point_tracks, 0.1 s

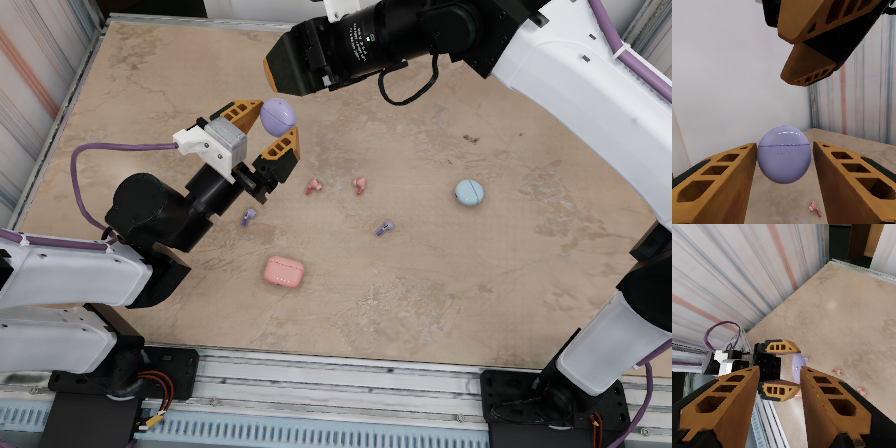R -53 -168 519, -79 7 61, 54 -41 74, 39. L -78 -128 592, 64 -76 11, 76 61 -20, 49. Camera 716, 2 -48 -87
0: (379.2, 37.4, 0.445)
1: (270.2, 76.4, 0.497)
2: (303.3, 67.0, 0.541)
10: (209.8, 194.1, 0.579)
11: (294.1, 137.9, 0.585)
12: (253.5, 106.6, 0.599)

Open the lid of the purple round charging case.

0: (368.6, 42.7, 0.452)
1: (262.2, 80.0, 0.504)
2: (295.2, 68.7, 0.547)
10: (204.7, 191.2, 0.565)
11: (289.6, 131.2, 0.562)
12: (250.0, 99.3, 0.573)
